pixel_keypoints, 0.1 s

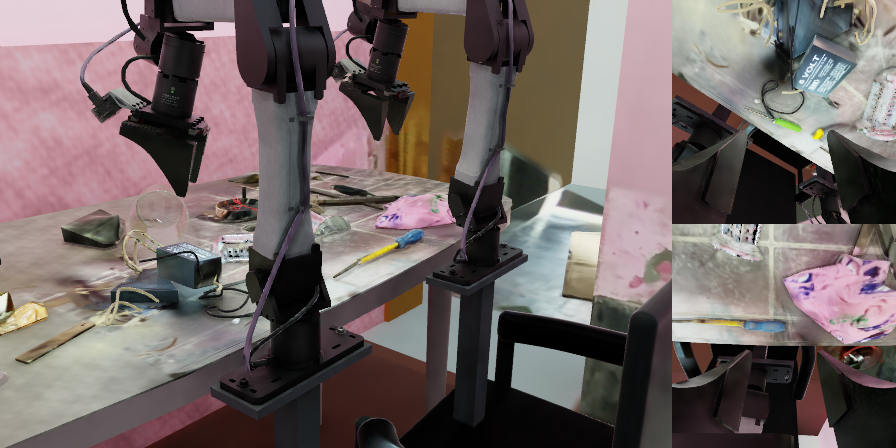R 93 -180 1372, -21 88 42, 57 -24 78, 65. L -220 -64 1035, -25 93 26, -1 -27 96, 79. Camera 443, 0 -95 -30

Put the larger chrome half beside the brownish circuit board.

R564269500536364498561354502 L368303489358414490345436494
